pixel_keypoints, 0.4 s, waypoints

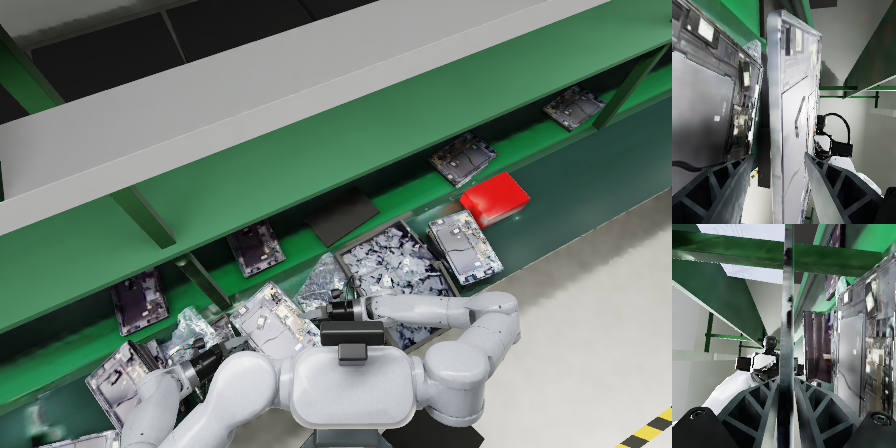R -100 274 1116, -99 12 -1, 4 43 90, 8. L -255 337 1087, 77 -37 51, 21 -61 -76, 35. Camera 1292, -1 -48 -88

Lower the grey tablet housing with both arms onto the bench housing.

R496656491455655501457657493 L369732483407687505404697496
